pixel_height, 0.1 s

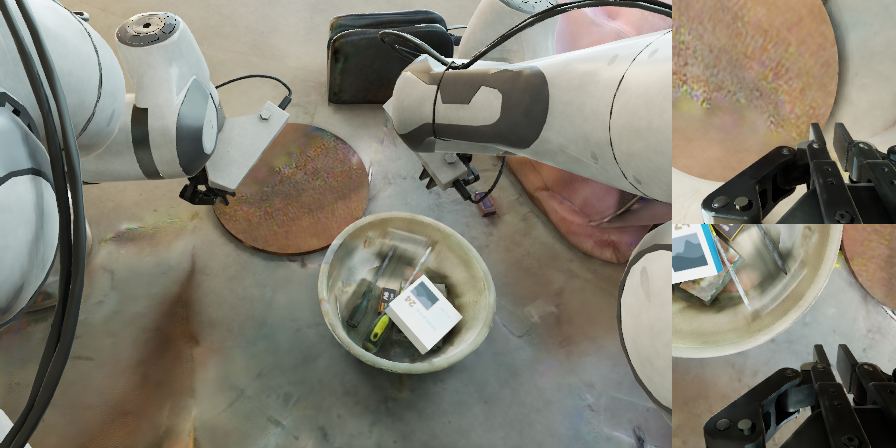R 187 699 523, -9 99 6, -52 -9 85, 14. L -134 752 516, 13 99 6, -50 11 -86, 15. Camera 859, 5 85 53, 100 -6 0

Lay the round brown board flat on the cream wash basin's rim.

R399175086492538499499 L204181061491458505499
